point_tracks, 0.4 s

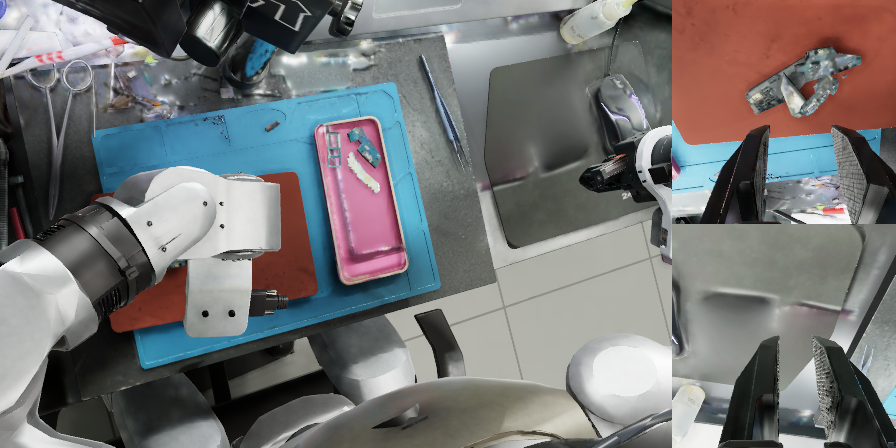R 274 -51 749, -32 6 94, -86 41 -32, 17. L -122 4 631, -32 4 95, -95 0 -32, 35. Camera 702, 33 -6 -94
0: (685.4, 158.8, 0.636)
1: (608.7, 168.6, 0.755)
2: (582.8, 182.2, 0.744)
10: (221.3, 224.0, 0.518)
11: (166.5, 229.0, 0.623)
12: (229.0, 228.9, 0.640)

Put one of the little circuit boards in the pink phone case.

0: (685.6, 158.7, 0.636)
1: (608.4, 168.7, 0.755)
2: (583.3, 181.9, 0.744)
10: (212.3, 257.7, 0.534)
11: (167.6, 227.7, 0.640)
12: (206.9, 271.8, 0.653)
